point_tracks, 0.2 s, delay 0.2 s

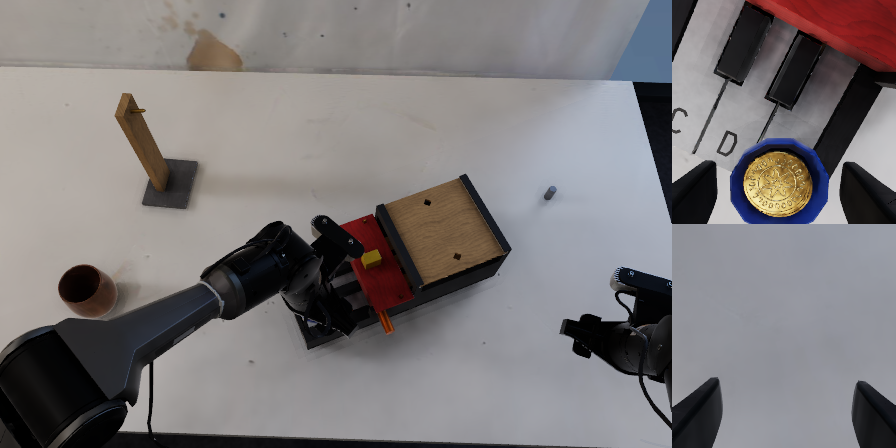R 378 169 763, 11 20 97, 94 30 -17, 70. L -29 117 806, 11 37 92, 74 59 -33, 67. Camera 875, 0 -46 -89
0: (647.1, 348.2, 0.646)
1: (576.1, 335.4, 0.771)
2: (642.3, 357.2, 0.756)
10: (302.0, 281.3, 0.695)
11: (338.0, 323.1, 0.792)
12: (294.6, 285.1, 0.820)

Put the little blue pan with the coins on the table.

0: (647.3, 348.0, 0.646)
1: (576.3, 335.2, 0.770)
2: (642.5, 357.1, 0.756)
10: (303.1, 283.1, 0.700)
11: (337.2, 325.0, 0.797)
12: (294.2, 286.5, 0.825)
